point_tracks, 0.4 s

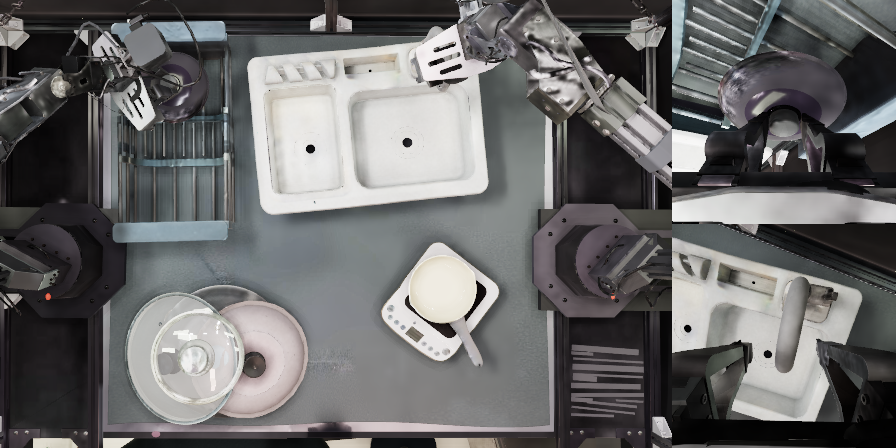R 157 -231 754, -19 -17 97, 93 -36 12, 55. L -272 -232 842, 44 -24 87, -50 -87 1, 25. Camera 959, 1 -2 -100
0: (481.0, 53.4, 0.638)
1: (420.2, 74.3, 0.750)
2: (466.2, 57.7, 0.759)
10: (109.1, 82.2, 0.738)
11: (162.4, 70.1, 0.842)
12: (176.0, 93.8, 0.842)

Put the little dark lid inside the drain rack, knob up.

0: (481.8, 53.5, 0.638)
1: (420.4, 74.3, 0.749)
2: (466.7, 57.9, 0.758)
10: (125.5, 92.5, 0.800)
11: (176.1, 86.1, 0.905)
12: (181.8, 95.9, 0.904)
